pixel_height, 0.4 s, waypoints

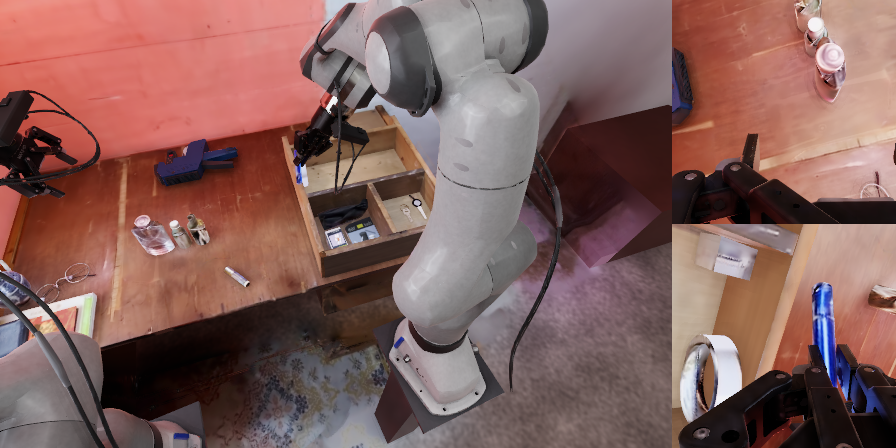R -103 689 754, -56 79 -25, -63 -61 -49, 14. L -605 586 583, 44 89 14, 4 14 -99, 88. Camera 857, 0 79 61, 100 0 0

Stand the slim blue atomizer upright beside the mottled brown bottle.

R262177159533461526486 L062170284501503483499
